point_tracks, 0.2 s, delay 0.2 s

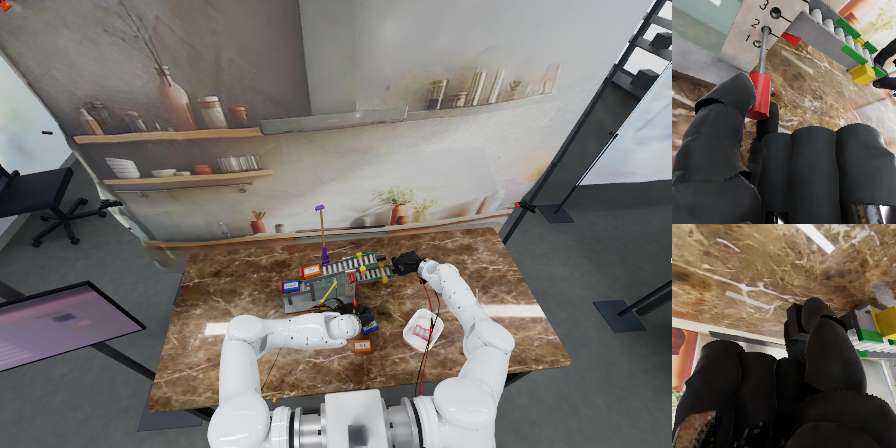R 267 205 1310, -63 58 51, 15 74 -65, 10, tips 17 -133 202, 20 -152 185, -24 -127 100, -12 -129 91, 9 -120 82. L 80 340 1239, -28 -33 90, 92 16 35, 16, tips -18 129 201, -10 148 190, -28 125 101, -16 122 93, 2 118 86. Camera 1237, -2 -66 -75
0: (418.1, 256.5, 1.248)
1: (395.9, 267.9, 1.320)
2: (397.9, 273.8, 1.300)
3: (0.017, -0.133, 0.202)
4: (0.020, -0.152, 0.185)
5: (-0.024, -0.127, 0.100)
6: (-0.012, -0.129, 0.091)
7: (0.009, -0.120, 0.082)
10: (366.3, 324.4, 1.131)
11: (359.4, 306.3, 1.245)
12: (351.4, 305.8, 1.232)
13: (-0.018, 0.129, 0.201)
14: (-0.010, 0.148, 0.190)
15: (-0.028, 0.125, 0.101)
16: (-0.016, 0.122, 0.093)
17: (0.002, 0.118, 0.086)

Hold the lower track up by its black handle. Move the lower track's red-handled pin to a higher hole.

0: (418.1, 256.4, 1.248)
1: (396.3, 268.9, 1.317)
2: (397.6, 272.7, 1.304)
3: (0.017, -0.134, 0.202)
4: (0.020, -0.152, 0.184)
10: (365.4, 320.2, 1.142)
11: (357.0, 302.5, 1.254)
12: (352.6, 302.1, 1.247)
13: (-0.018, 0.130, 0.201)
